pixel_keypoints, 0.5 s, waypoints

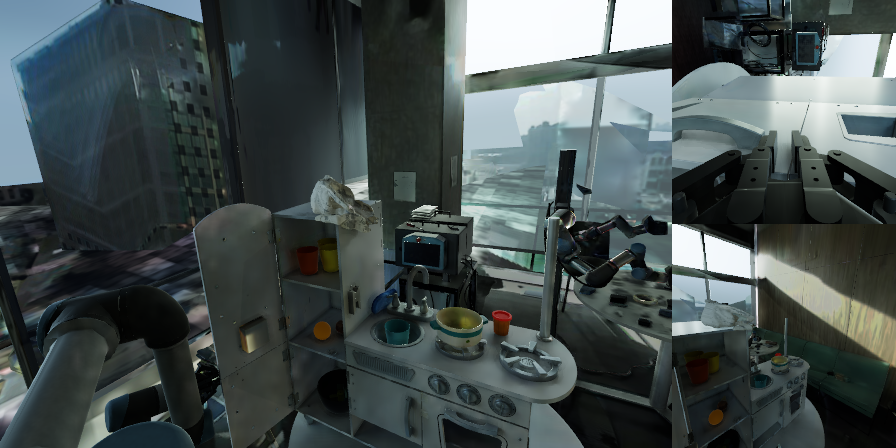R -353 475 1030, 71 -1 70, 7 -99 -9, 15. Camera 585, -7 -97 -24

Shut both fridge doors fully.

R353753472393741475393721474
